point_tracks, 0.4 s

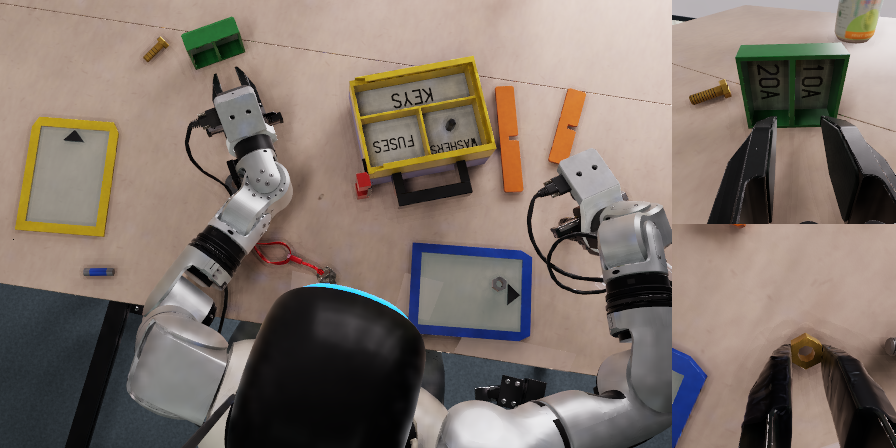R 306 0 919, -11 -4 99, 92 -39 9, 16. L -142 -192 930, -34 -88 32, 94 -34 7, 25. Camera 920, 0 -18 -98
0: (618.0, 228.7, 0.800)
1: (558.7, 229.5, 0.917)
2: (583.6, 218.6, 0.920)
10: (256.5, 155.8, 0.892)
11: (244.5, 72.7, 0.932)
12: (212.3, 83.7, 0.928)

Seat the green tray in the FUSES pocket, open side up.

0: (618.4, 229.1, 0.799)
1: (564.7, 227.4, 0.918)
2: (578.4, 221.4, 0.919)
10: (251.8, 142.7, 0.901)
11: (238.1, 61.5, 0.941)
12: (207.1, 72.6, 0.938)
